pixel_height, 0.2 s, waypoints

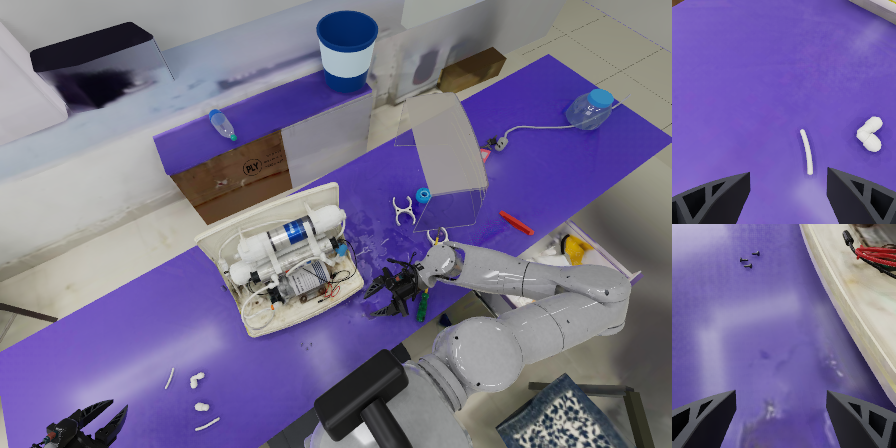R 110 967 235, -75 59 -30, -32 9 94, 50. L -516 876 -29, 22 72 66, 95 -2 -30, 49. Camera 1018, 0 89 46, 100 0 0

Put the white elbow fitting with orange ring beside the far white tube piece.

R376285043501502500501 L116408142500500500501
